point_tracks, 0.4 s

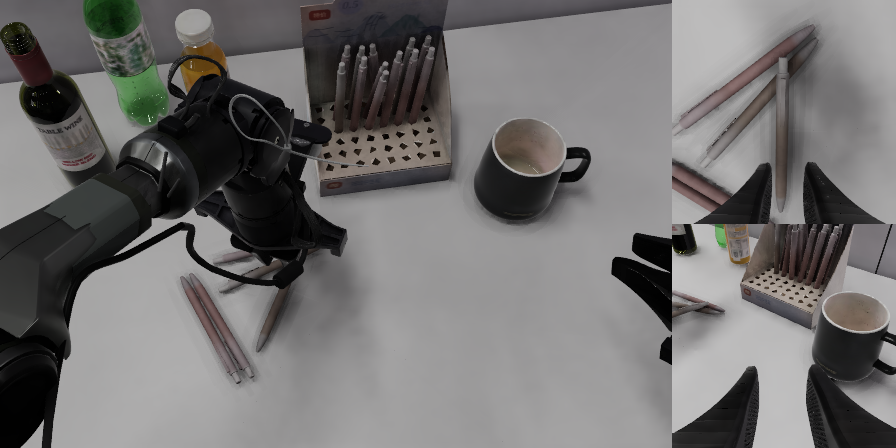R 264 31 591, -66 -39 64, 70 -61 36, 25. L -56 30 685, 7 47 88, 94 27 -22, 17. Camera 697, 0 -50 -87
0: (788.0, 325.6, 0.515)
1: (623.8, 275.5, 0.583)
2: (651.9, 243.0, 0.599)
10: (261.1, 193.0, 0.579)
11: (297.7, 258.5, 0.681)
12: (263.9, 248.2, 0.689)

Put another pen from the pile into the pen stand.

0: (788.0, 325.6, 0.515)
1: (624.0, 275.3, 0.583)
2: (651.9, 242.9, 0.599)
10: (265.6, 204.0, 0.587)
11: (292.6, 272.3, 0.687)
12: (259.5, 261.2, 0.693)
